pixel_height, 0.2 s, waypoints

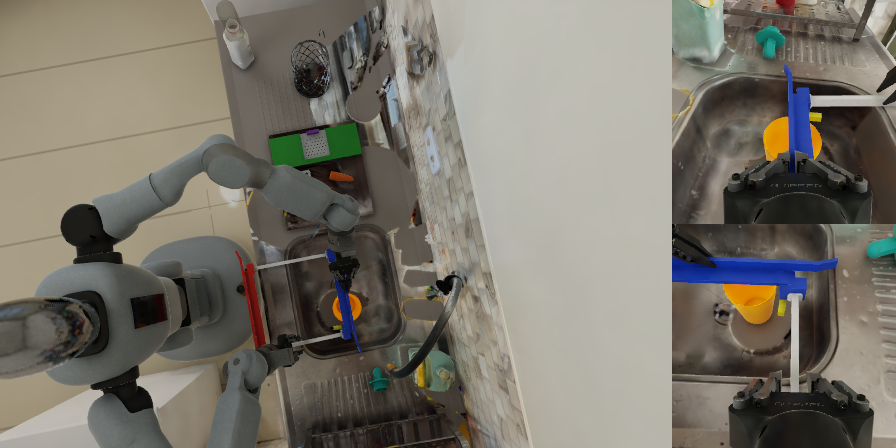R -89 1429 -233, 41 91 5, 20 -4 -98, 29. L 49 1433 -75, 9 65 -76, -98 -10 -19, 7. Camera 1456, 1 100 9, 100 -1 0

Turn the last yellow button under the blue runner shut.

R304343021500501500501 L347291024500500500493
